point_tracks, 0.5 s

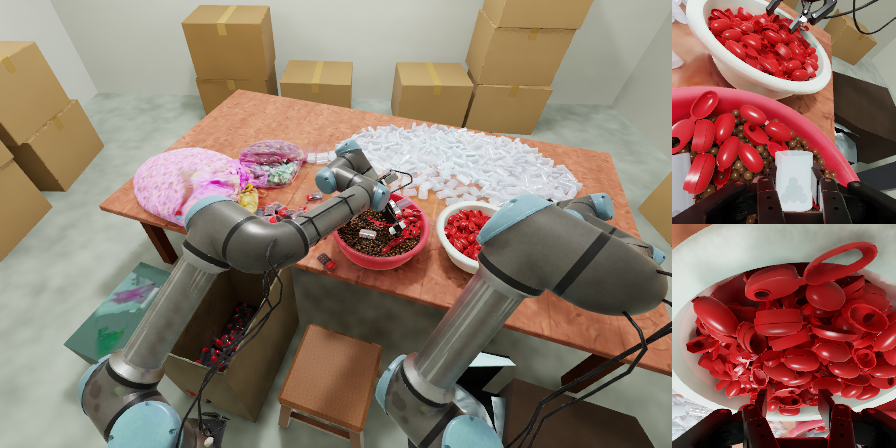R 512 11 1115, -56 18 81, -61 57 -55, 54. L 206 7 1131, 56 80 22, -11 34 -93, 35. Camera 952, 0 -69 -73
0: (528.2, 220.7, 1.017)
1: (495.1, 221.0, 1.135)
2: (487.0, 234.1, 1.094)
10: (378.4, 197.0, 1.105)
11: (398.0, 229.1, 1.106)
12: (397.1, 223.5, 1.157)

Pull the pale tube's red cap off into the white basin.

0: (528.9, 219.9, 1.015)
1: (495.7, 220.3, 1.133)
2: (487.5, 233.5, 1.092)
10: (378.1, 198.2, 1.108)
11: (401.3, 226.1, 1.121)
12: (393.1, 228.6, 1.148)
